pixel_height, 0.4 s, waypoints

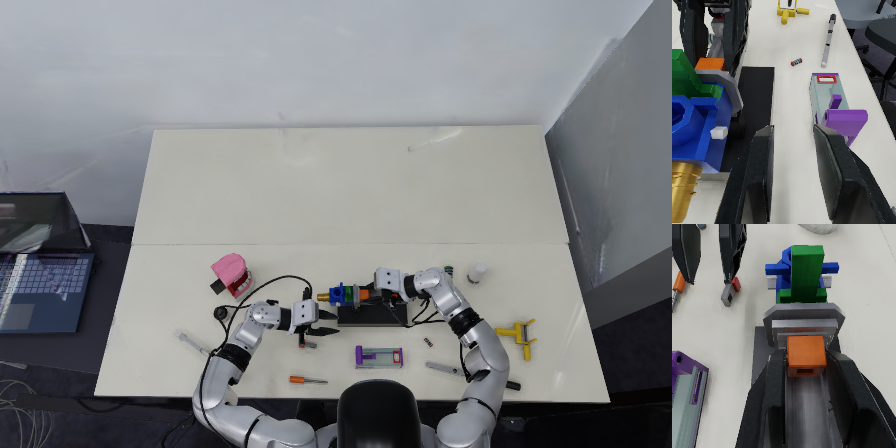R 61 1033 340, -83 55 1, 1 1 100, 22. L -17 1028 269, 92 38 -1, 0 -3 -100, 23. Camera 1138, -1 89 45, 100 1 0

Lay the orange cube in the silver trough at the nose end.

R367295105500500500515 L334325110500500500499
